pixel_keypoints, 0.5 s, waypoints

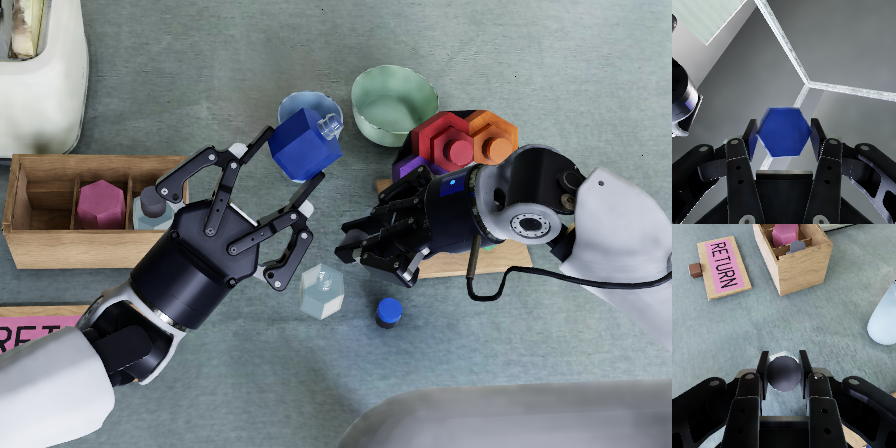R 17 18 847, -75 23 62, 25 -77 59, 28. L -39 -56 702, 66 -75 -3, -73 -63 -26, 54. Camera 845, 13 -54 -83

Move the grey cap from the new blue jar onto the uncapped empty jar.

R589513522497563536502541515 L362559500440382508468419492
